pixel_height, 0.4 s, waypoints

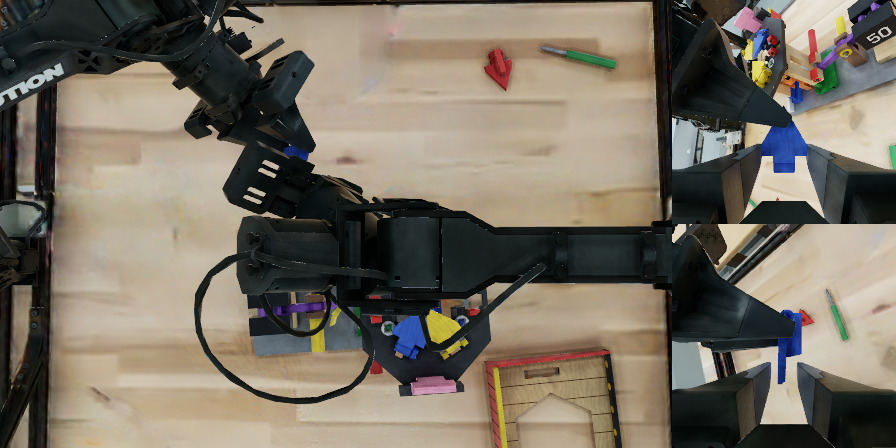R -65 649 86, -43 76 48, 74 61 -29, 20. L -67 658 117, 64 54 -54, -65 76 0, 38. Camera 870, -3 100 5, 100 3 0

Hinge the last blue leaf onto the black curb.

R292173216500500500501 L294146212500500500462
